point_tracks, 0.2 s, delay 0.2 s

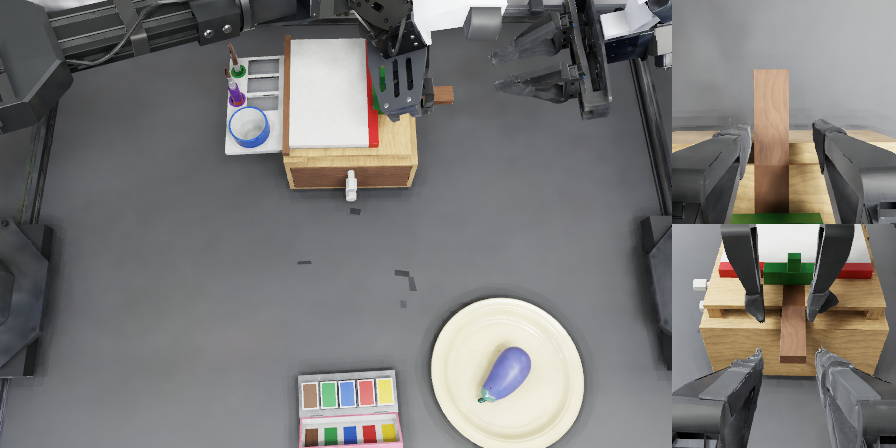R 187 -175 607, -95 11 30, -2 -95 31, 29. L 104 -157 640, 47 27 84, 2 95 -31, 35. Camera 679, -1 -30 -95
0: (621.3, 45.4, 0.571)
1: (505.6, 87.2, 0.599)
2: (500.7, 49.6, 0.614)
10: (384.2, 33.5, 0.539)
11: (425.8, 111.3, 0.631)
12: (422.5, 71.0, 0.649)

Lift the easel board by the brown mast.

0: (621.3, 45.3, 0.571)
1: (505.7, 87.6, 0.599)
2: (500.6, 49.2, 0.615)
10: (386.8, 21.3, 0.529)
11: (431.4, 100.7, 0.620)
12: (428.0, 60.3, 0.637)
